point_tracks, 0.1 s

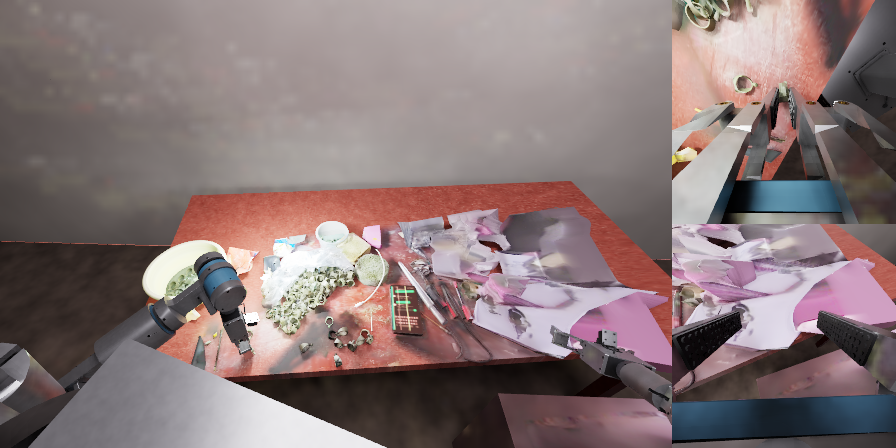R 596 279 802, 25 2 97, 94 22 -25, 92. L -235 338 850, 1 73 69, 45 61 -65, 13. Base. Head 21 43. Camera 855, 0 -73 -68
0: (600.0, 352.6, 0.686)
1: (549.0, 328.4, 0.816)
2: (599.4, 342.0, 0.788)
10: (237.7, 328.6, 0.768)
11: (249.2, 356.7, 0.840)
12: (245.9, 345.9, 0.861)
base: (0.000, 0.000, 0.000)
head: (0.358, 0.749)

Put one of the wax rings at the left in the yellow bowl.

0: (600.1, 352.6, 0.686)
1: (549.0, 328.4, 0.816)
2: (599.4, 342.0, 0.789)
10: (236.6, 328.5, 0.764)
11: (247.5, 355.3, 0.839)
12: (245.1, 347.6, 0.854)
head: (0.356, 0.749)
